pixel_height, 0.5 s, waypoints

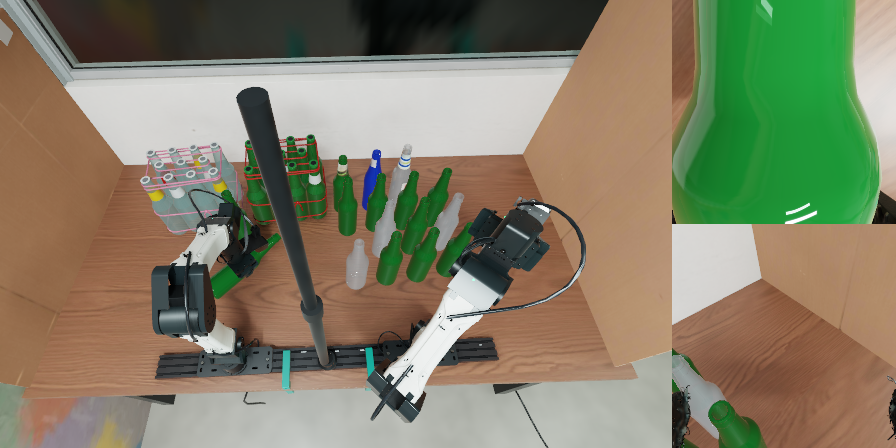R 371 603 384, 61 38 70, 75 0 -66, 91. L -293 924 454, 0 100 8, 70 6 -71, 65. Camera 1008, -1 84 55, 100 1 0

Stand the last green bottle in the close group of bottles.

R514228404499499500499 L244260102508500499459
